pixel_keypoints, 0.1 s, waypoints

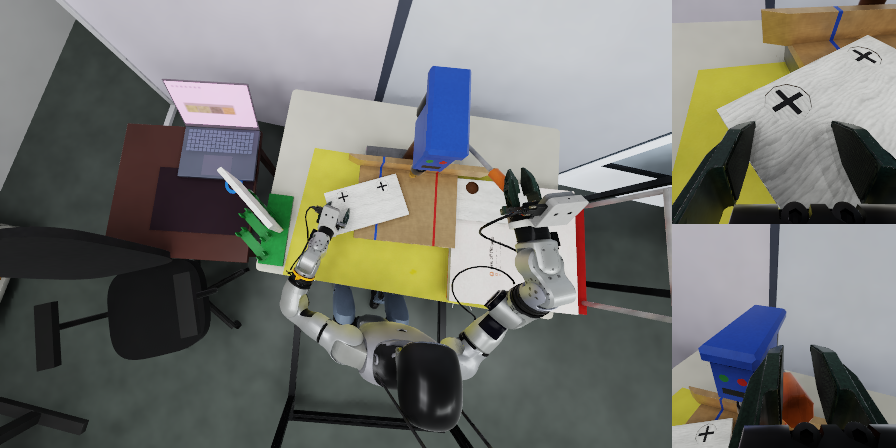R 351 -96 445, -8 -98 18, 99 -10 -8, 21. L 10 -55 768, 38 -74 56, 92 38 -12, 59. Camera 884, 0 -13 -99

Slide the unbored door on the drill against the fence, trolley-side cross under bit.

R694517499671428500690424500 L491544486520511489498487461
